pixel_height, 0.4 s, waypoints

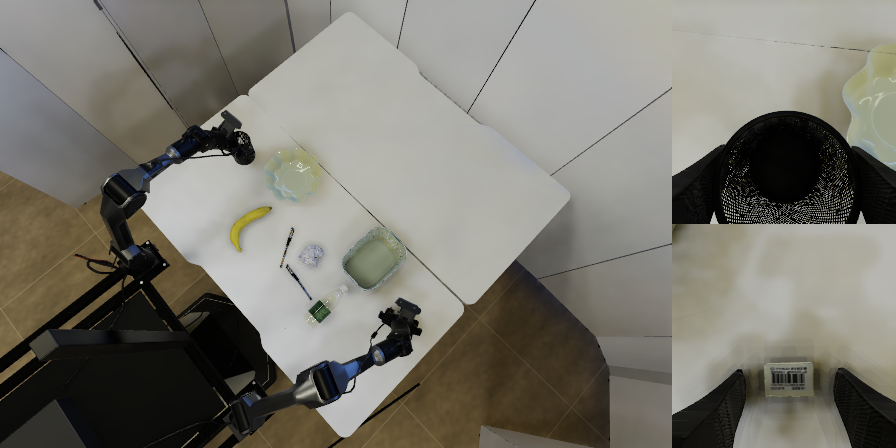R 225 1351 64, 15 90 40, 91 3 -41, 60. L -321 1209 638, 34 86 39, 76 0 -65, 82. Camera 1364, 1 96 28, 100 -1 0

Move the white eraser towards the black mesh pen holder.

R400314009498500499495 L241143155500500500460
